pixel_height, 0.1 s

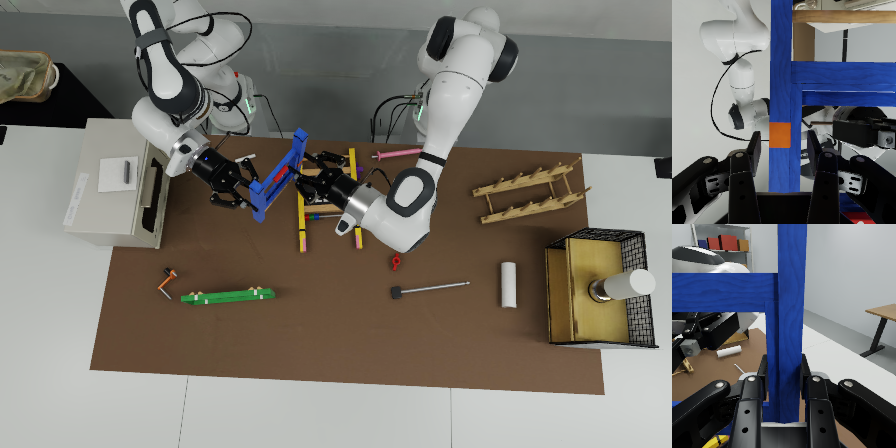R -182 988 330, 80 16 -59, -59 -4 -81, 29. L -92 995 432, -79 12 60, -61 -2 -80, 46. Camera 1449, 0 96 27, 100 0 0

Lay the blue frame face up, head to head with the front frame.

R258202461500500500471 L297161454499497502499
